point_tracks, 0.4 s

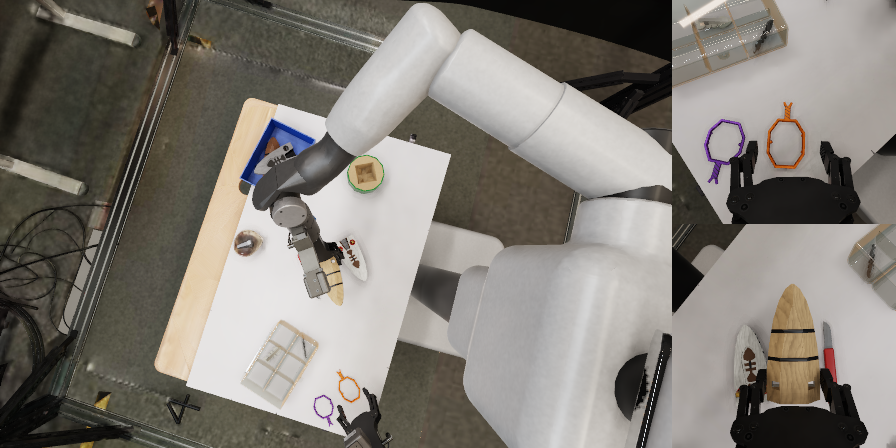R -24 101 800, 25 55 80, -93 35 4, 58. L 44 445 833, -37 -51 78, 83 -56 3, 70. Camera 927, -1 -6 -100
0: (310.7, 240.3, 0.705)
1: (341.1, 260.0, 0.799)
2: (310.9, 271.3, 0.802)
10: (375.5, 450.7, 0.739)
11: (368.1, 390.8, 0.834)
12: (338.6, 411.3, 0.832)

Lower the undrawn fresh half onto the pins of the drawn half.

0: (312.7, 242.9, 0.710)
1: (333.0, 259.1, 0.814)
2: (319.3, 265.6, 0.814)
10: (376.3, 450.2, 0.740)
11: (368.9, 390.3, 0.835)
12: (339.3, 410.8, 0.832)
